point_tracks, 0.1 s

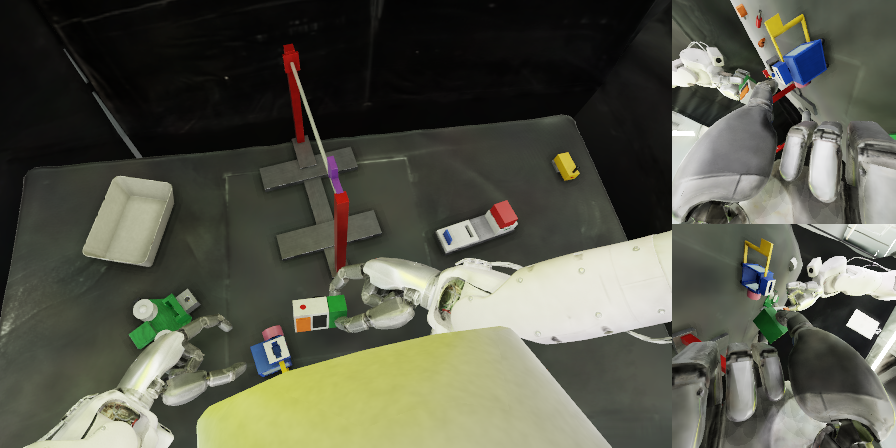R 5 131 656, -72 57 40, 15 69 -71, 25, tips -49 -79 197, -46 -113 198, -27 -77 97, -7 -79 92, 11 -86 82. L -167 200 692, 77 8 64, -44 -65 62, 62, tips -56 58 198, -56 132 198, -27 78 98, -5 80 94, 13 86 84. Camera 800, 0 -42 -91
0: (402.0, 269.7, 0.608)
1: (336.9, 299.8, 0.672)
2: (341.5, 324.8, 0.640)
3: (-0.049, -0.079, 0.197)
4: (-0.046, -0.113, 0.198)
5: (-0.027, -0.077, 0.097)
6: (-0.007, -0.079, 0.092)
7: (0.011, -0.086, 0.082)
10: (151.0, 359.8, 0.616)
11: (222.5, 330.3, 0.718)
12: (237.9, 373.7, 0.667)
13: (-0.056, 0.058, 0.198)
14: (-0.056, 0.132, 0.198)
15: (-0.027, 0.078, 0.098)
16: (-0.005, 0.080, 0.094)
17: (0.013, 0.086, 0.084)

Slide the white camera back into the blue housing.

0: (399.8, 273.5, 0.618)
1: (338.1, 309.2, 0.675)
2: (340.6, 320.5, 0.662)
10: (152.1, 365.3, 0.613)
11: (222.6, 332.9, 0.716)
12: (238.2, 379.3, 0.668)
14: (-0.055, 0.131, 0.198)
16: (-0.005, 0.079, 0.094)
